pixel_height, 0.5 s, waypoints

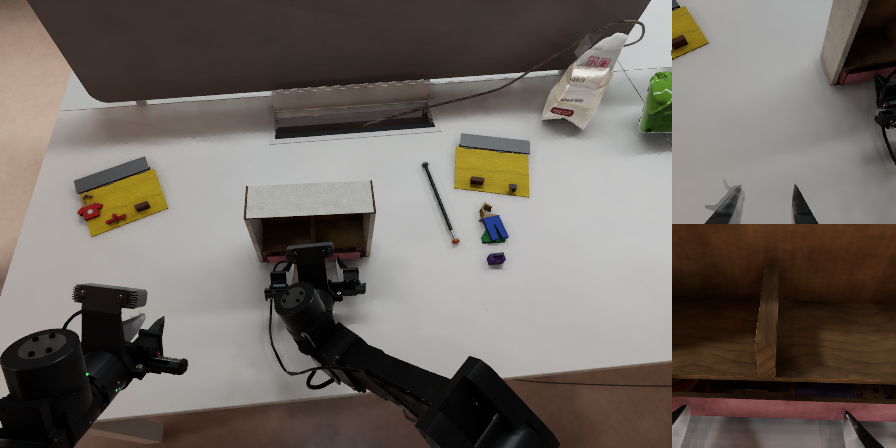R -43 722 341, -6 41 91, 100 2 5, 80. L -259 577 183, 12 62 78, 99 0 -15, 25. Camera 748, 0 86 51, 100 0 0

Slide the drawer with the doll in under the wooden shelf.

R315257024499499498501 L149323171500500500501
